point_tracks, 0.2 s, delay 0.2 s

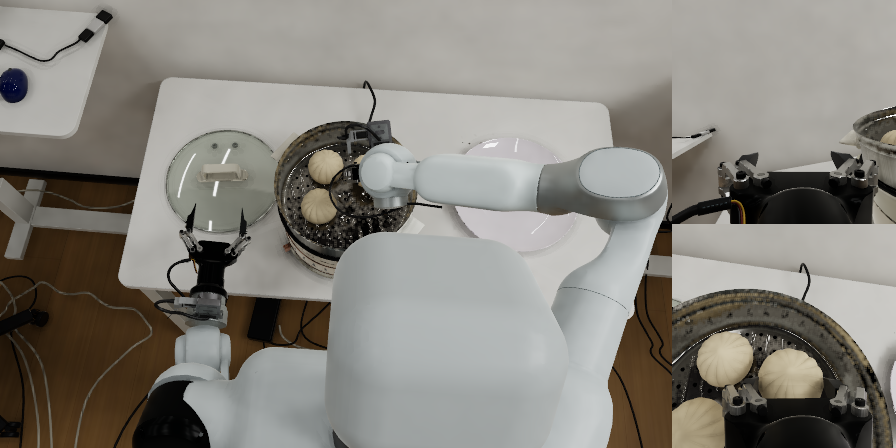R 73 -112 1272, -5 -9 99, 100 -9 4, 76. L -233 -32 1187, 2 -90 44, 98 10 17, 90. Camera 1309, 0 -39 -92
0: (376.7, 171.6, 1.152)
1: (347.7, 173.3, 1.270)
2: (392.3, 169.5, 1.274)
10: (212.3, 263.6, 1.134)
11: (246.7, 210.7, 1.196)
12: (190.9, 204.9, 1.178)

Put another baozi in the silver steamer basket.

0: (375.4, 176.2, 1.168)
1: (347.6, 177.6, 1.286)
2: (390.5, 173.9, 1.290)
